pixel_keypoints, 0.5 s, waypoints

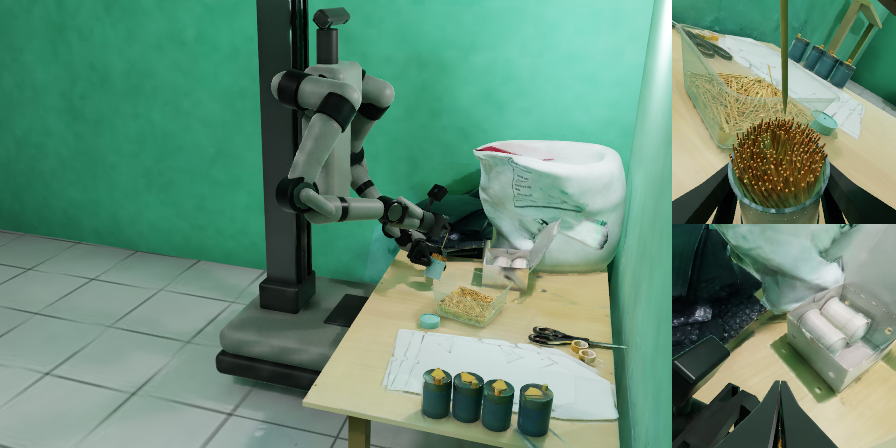R 317 14 1932, 72 21 66, 60 28 -75, 1. L 289 119 1948, 25 38 -89, -88 -29 -37, 48. Base. Camera 848, 0 -94 -34

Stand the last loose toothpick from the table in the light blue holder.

R582504500607516497610517501 L585536500591557501608565499 B500500500
